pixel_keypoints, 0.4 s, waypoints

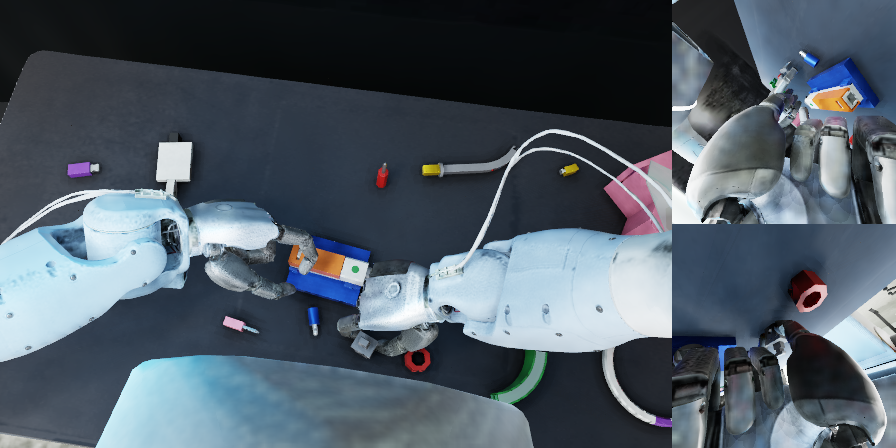R 47 164 748, -14 52 84, 83 53 -19, 19, tips -51 -80 195, -47 -104 196, -27 -76 98, -7 -80 92, 11 -87 83. L -51 72 695, 56 65 51, 50 -76 42, 20, tips -45 82 195, -45 109 195, -22 76 100, -3 78 94, 16 85 83. Camera 773, 0 -33 -94

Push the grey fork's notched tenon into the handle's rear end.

R553621485527666485539678489t499501500i500500500 L402491502470561502452602498t500500500i500499500
